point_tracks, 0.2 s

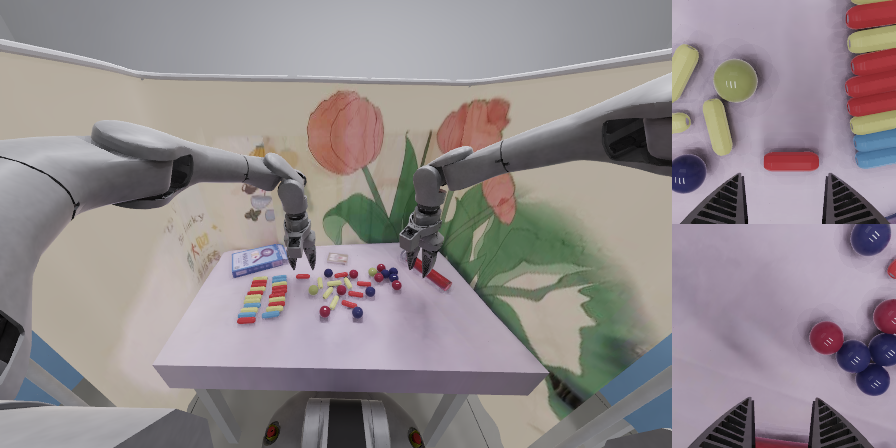R 280 156 708, 11 82 56, -61 -39 69, 43. L -122 158 778, -1 77 64, -100 0 -1, 59. Base. Camera 579, 1 -88 -48
0: (422.4, 242.6, 0.640)
1: (426.5, 274.8, 0.686)
2: (410.3, 264.8, 0.729)
10: (300.3, 243.2, 0.702)
11: (292.9, 266.1, 0.778)
12: (314.1, 266.0, 0.779)
base: (0.000, 0.000, 0.000)

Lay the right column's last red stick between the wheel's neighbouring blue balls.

0: (422.4, 242.6, 0.640)
1: (426.4, 274.9, 0.686)
2: (410.2, 264.9, 0.729)
10: (299.1, 243.0, 0.702)
11: (291.7, 265.8, 0.778)
12: (313.0, 265.8, 0.779)
